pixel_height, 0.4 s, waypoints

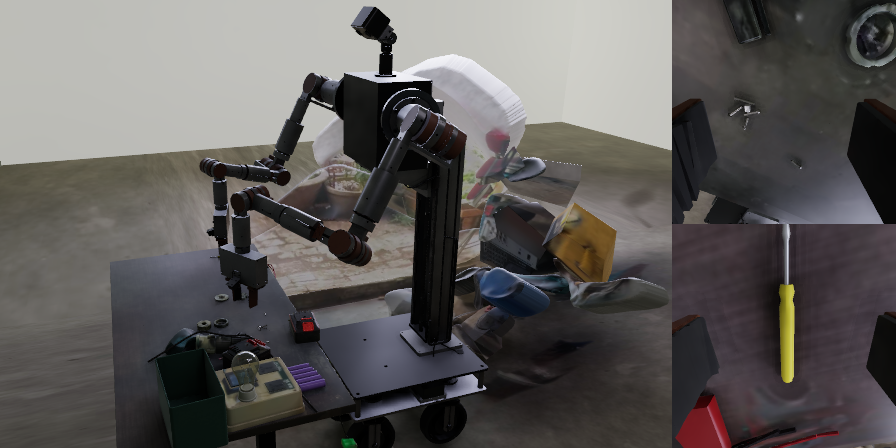R -405 830 2033, -1 100 0, -10 0 99, 68. L -254 782 1530, 0 100 0, -77 0 63, 56. Base. Camera 873, 0 34 94, 100 0 0

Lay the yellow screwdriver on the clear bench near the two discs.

R224251025500500500476 L245299091500500500499 B500500500
